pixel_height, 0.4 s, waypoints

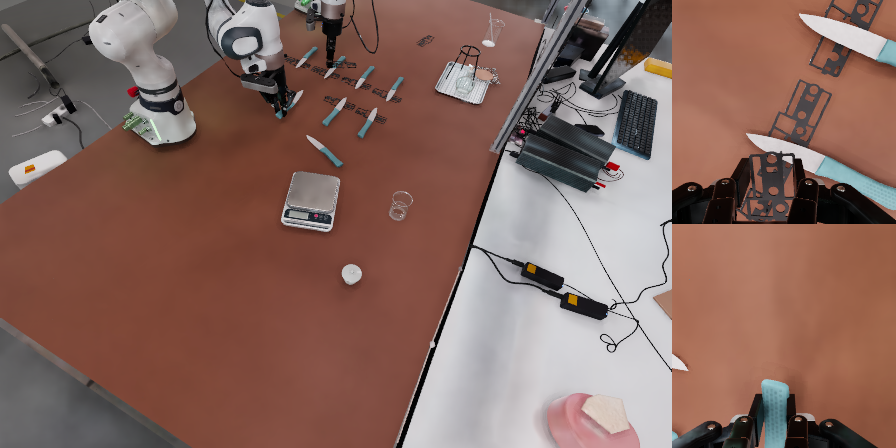R -128 798 1056, 12 99 0, -90 11 41, 22. L 39 788 1377, 0 100 -3, 2 3 100, 41. Camera 848, 6 81 59, 100 -8 0

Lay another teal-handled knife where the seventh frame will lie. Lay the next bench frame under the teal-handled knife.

R283110044503503501478 L313070055500537503460
